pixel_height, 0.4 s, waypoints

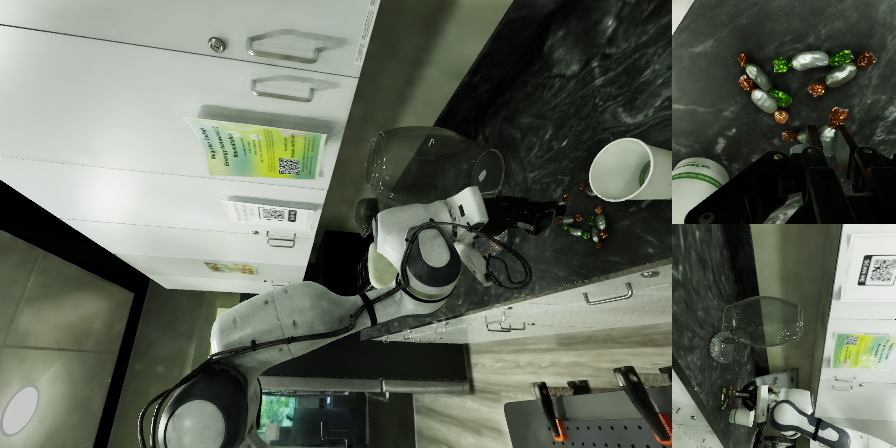R -432 490 353, 20 97 13, -55 0 84, 18. Camera 552, -83 13 53, 16 99 0

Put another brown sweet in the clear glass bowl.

R490227096484456514482
